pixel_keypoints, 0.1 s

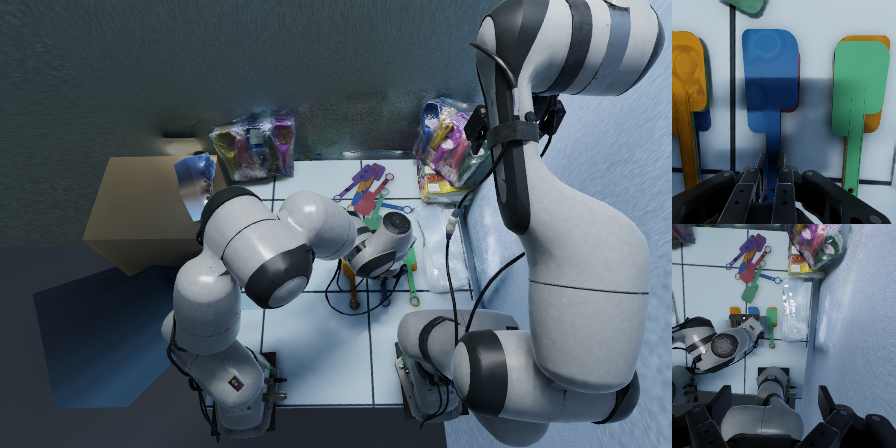R 299 -135 719, 1 48 88, 100 -7 3, 90. L 148 177 1224, 1 51 86, 100 -7 2, 15. Camera 1183, -1 -48 -88

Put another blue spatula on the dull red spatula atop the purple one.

R688317500632394500690388500 L550561500549584500544586500
